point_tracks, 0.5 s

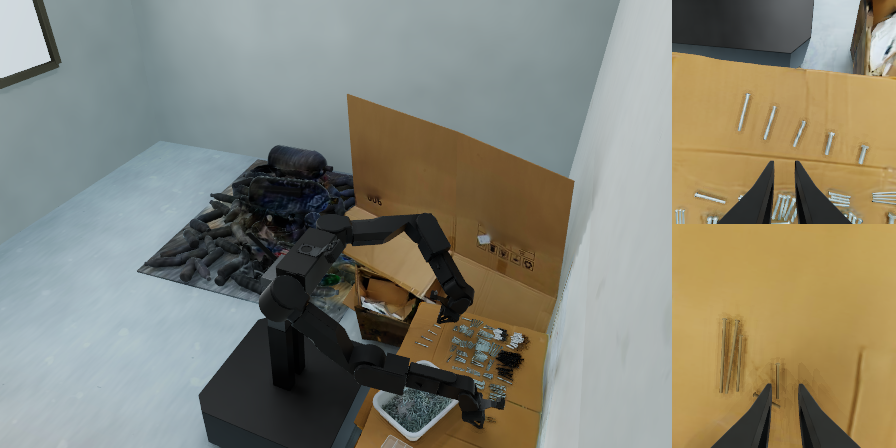R 482 669 1705, 39 82 42, -24 54 -81, 20. L 413 380 2016, -45 65 62, 31 -53 79, 15. Camera 1546, 0 -83 -56
0: (469.5, 399.3, 1.655)
1: (479.6, 418.2, 1.722)
2: (479.4, 428.4, 1.689)
10: (458.0, 303.2, 1.942)
11: (440.6, 316.9, 2.030)
12: (439.3, 322.9, 2.002)

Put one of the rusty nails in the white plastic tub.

0: (470.5, 398.2, 1.658)
1: (480.6, 417.0, 1.725)
2: (480.5, 427.3, 1.692)
10: (458.0, 303.2, 1.938)
11: (440.8, 316.8, 2.027)
12: (439.4, 323.0, 1.998)
